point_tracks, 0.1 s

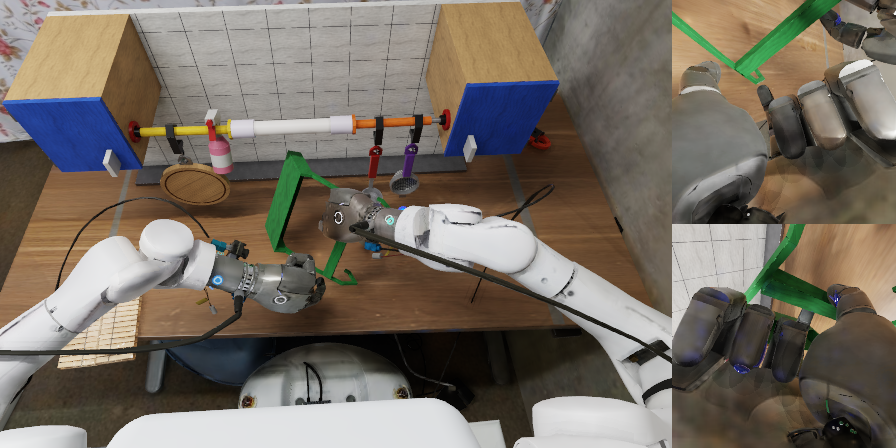R 24 7 833, 14 -2 99, 87 47 -12, 17, tips -42 -152 238, -40 -177 238, -19 -147 138, 2 -149 134, 22 -156 126. L -59 99 833, 33 -37 87, 93 28 -23, 42, tips -75 142 227, -75 196 228, -35 155 128, -17 158 123, 1 165 116. Camera 903, 0 -52 -85
0: (340.1, 229.9, 0.714)
1: (340.0, 223.3, 0.835)
2: (356.6, 232.2, 0.830)
3: (-0.042, -0.152, 0.238)
4: (-0.040, -0.177, 0.238)
5: (-0.019, -0.147, 0.138)
6: (0.002, -0.149, 0.134)
7: (0.022, -0.156, 0.126)
10: (279.1, 306.8, 0.729)
11: (320.7, 279.0, 0.826)
12: (291.9, 269.4, 0.840)
13: (-0.075, 0.142, 0.227)
14: (-0.075, 0.196, 0.228)
15: (-0.035, 0.155, 0.128)
16: (-0.017, 0.158, 0.123)
17: (0.001, 0.165, 0.116)

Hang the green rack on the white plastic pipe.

0: (340.1, 229.9, 0.714)
1: (343.8, 225.3, 0.834)
2: (352.7, 230.1, 0.831)
3: (-0.042, -0.151, 0.238)
6: (0.002, -0.150, 0.134)
10: (285.7, 306.0, 0.727)
11: (327.1, 278.6, 0.824)
12: (298.6, 267.1, 0.837)
